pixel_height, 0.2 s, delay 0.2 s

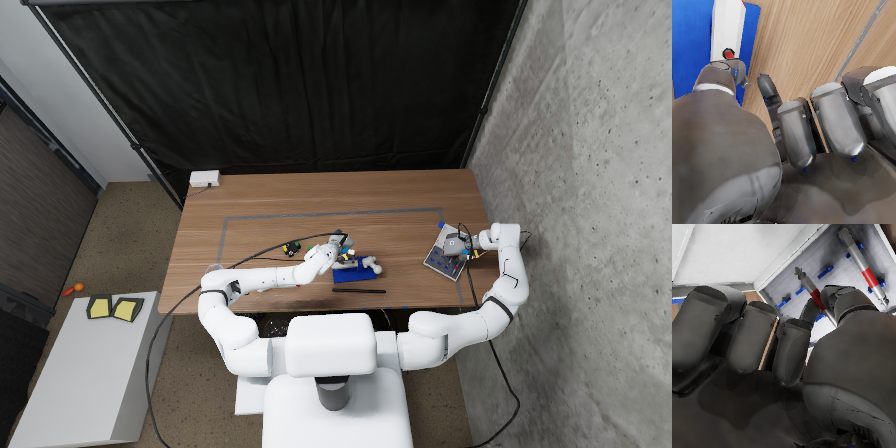R 477 1328 684, 31 93 20, 82 -15 -56, 5, tips -55 -157 227, -54 -168 228, -30 -144 134, -9 -147 131, 10 -154 123. L 9 1262 661, -25 97 8, 31 0 95, 16, tips -58 155 221, -57 179 222, -30 153 127, -9 155 123, 10 161 115. Camera 1392, -1 84 54, 100 1 0

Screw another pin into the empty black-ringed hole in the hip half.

R452258064500500500498t500500500 L342257128499489499502t500500500i500500500
